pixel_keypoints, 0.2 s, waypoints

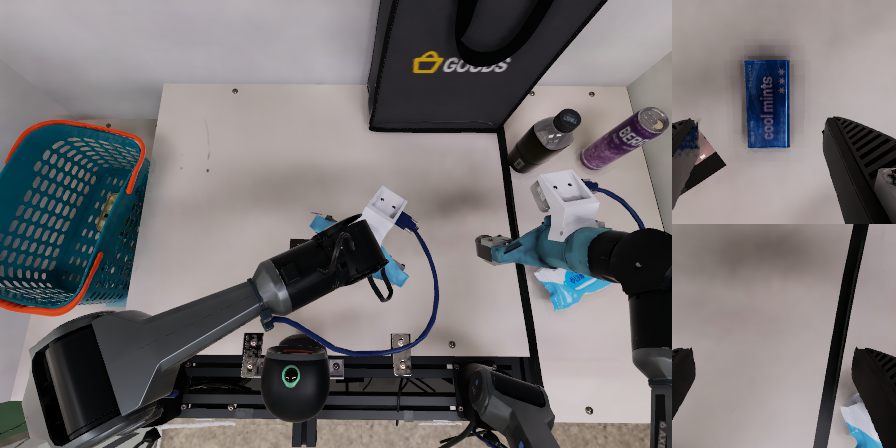R 298 21 563, -7 -8 99, 98 -17 6, 96. L 43 47 608, 11 8 99, 82 56 -14, 73. Camera 835, 0 -28 -96

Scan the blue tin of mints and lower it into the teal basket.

R735535501645529501714510501 L521538514547563511502517512
